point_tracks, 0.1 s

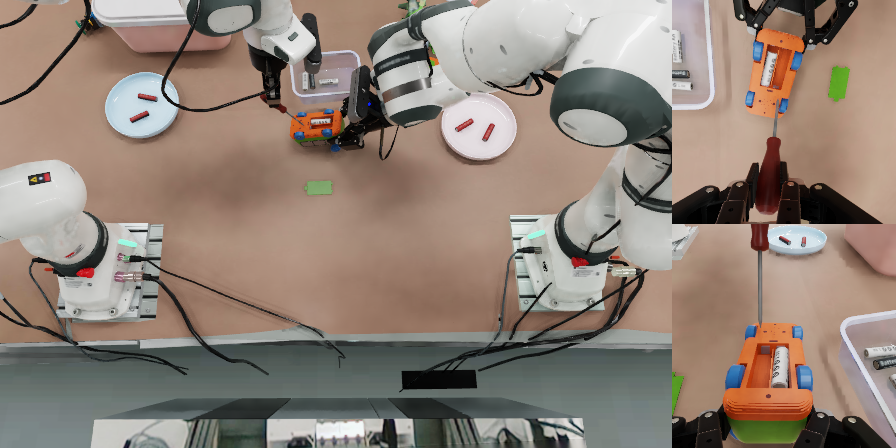R -7 -229 1086, -72 13 68, 10 -96 28, 61. L -136 -271 964, -8 39 92, 13 92 -38, 23. Camera 1030, -1 -28 -96
0: (371.3, 115.1, 1.004)
1: (331.4, 144.6, 1.075)
2: (334.7, 114.7, 1.097)
10: (269.6, 57.1, 0.854)
11: (273.7, 106.3, 0.955)
12: (272.2, 90.0, 0.972)

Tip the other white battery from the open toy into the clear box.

0: (373.3, 117.4, 1.009)
1: (334.8, 139.9, 1.086)
2: (336.3, 124.8, 1.097)
10: (271.6, 56.2, 0.852)
11: (275.2, 100.5, 0.959)
12: (274.4, 92.8, 0.966)
